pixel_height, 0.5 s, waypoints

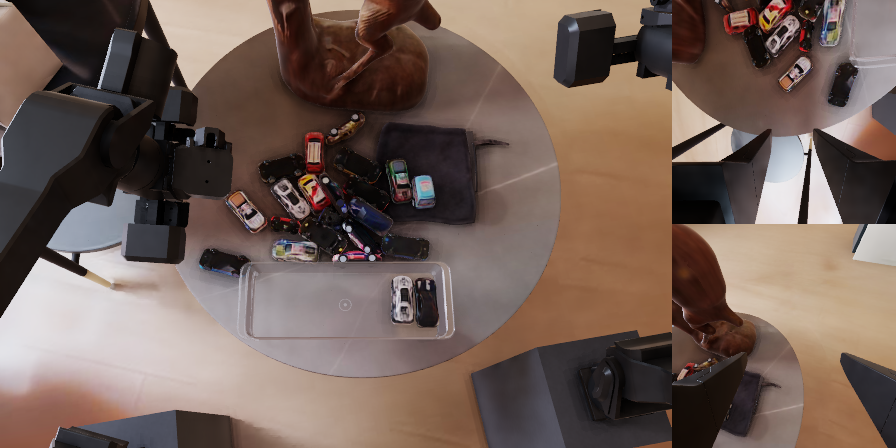R 285 464 389, -15 63 76, 98 1 19, 86. L -184 604 271, 6 96 26, -6 26 -96, 38. Camera 748, 0 94 35, 100 0 0

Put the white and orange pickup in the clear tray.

R613025283500500500501 L237194071474588519501
